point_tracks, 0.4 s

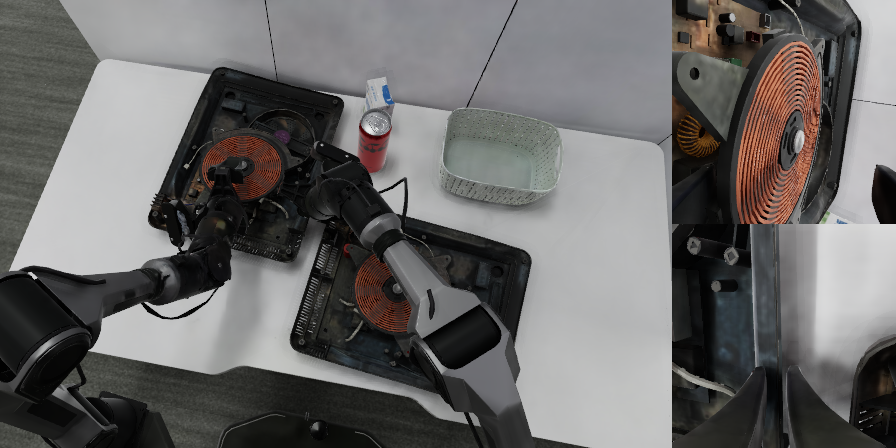R -45 -30 870, -25 9 96, 92 34 21, 9. L -175 -68 838, 5 -62 79, 5 -78 -62, 84. Camera 859, 0 -35 -94
0: (326.9, 198.2, 0.755)
1: (303.6, 204.7, 0.867)
2: (318.8, 210.4, 0.873)
10: (218.3, 227.9, 0.743)
11: (232.7, 158.8, 0.805)
12: (237.5, 208.8, 0.870)

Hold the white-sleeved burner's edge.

0: (327.4, 198.7, 0.755)
1: (306.4, 206.2, 0.868)
2: (318.1, 210.6, 0.873)
10: (214.7, 238.1, 0.736)
11: (229.3, 168.4, 0.801)
12: (236.7, 221.2, 0.864)
